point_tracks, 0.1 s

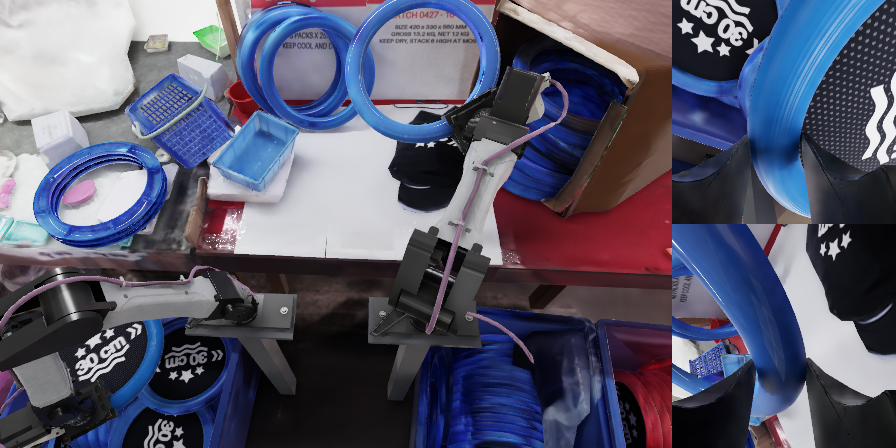R 230 -197 835, 0 -42 91, 51 78 36, 37. L -508 403 945, -26 45 85, -51 -81 28, 37. Camera 872, -4 -53 -84
0: (470.6, 138.5, 0.726)
1: (446.8, 111.5, 0.825)
2: (458.6, 136.5, 0.846)
10: (96.1, 399.3, 0.842)
11: (103.8, 392.9, 0.953)
12: (112.9, 416.7, 0.937)

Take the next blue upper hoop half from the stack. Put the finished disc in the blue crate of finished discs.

0: (470.6, 138.5, 0.726)
1: (450.7, 119.7, 0.832)
2: (454.9, 128.5, 0.839)
10: (117.3, 398.6, 0.885)
11: (128.9, 399.2, 0.993)
12: (132.7, 406.8, 0.987)
